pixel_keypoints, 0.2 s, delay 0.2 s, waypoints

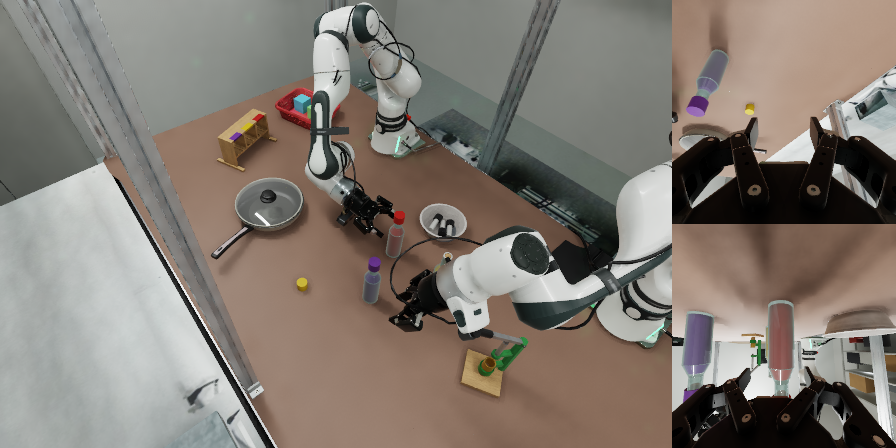R 178 14 1277, 76 62 -22, 63 -59 51, 88. L 138 192 886, -47 42 78, -38 70 -61, 59. Camera 1100, 0 -65 -76

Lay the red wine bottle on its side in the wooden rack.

R525472502546518506562491503 L611638433568683437575638437
